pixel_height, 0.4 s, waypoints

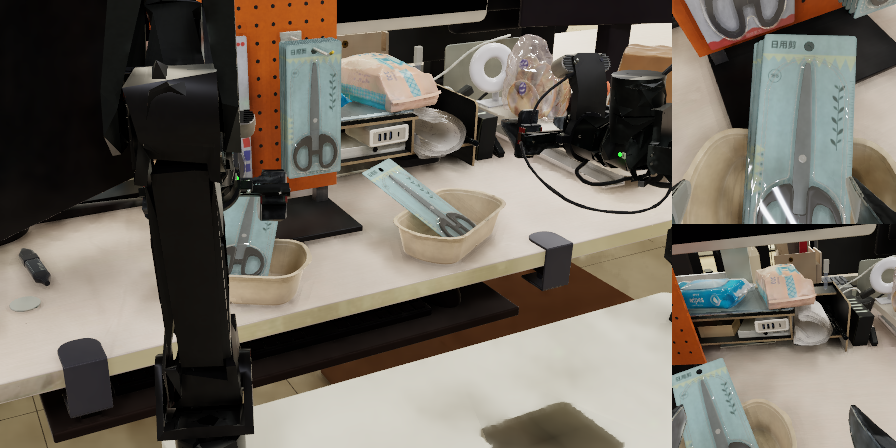R 264 335 1101, -47 7 88, 88 10 47, 88. L -140 404 966, -3 61 79, 100 1 3, 89. Camera 517, 0 40 92, 100 0 0

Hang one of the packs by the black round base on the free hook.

R543133170494498497501 L233212106491507499500
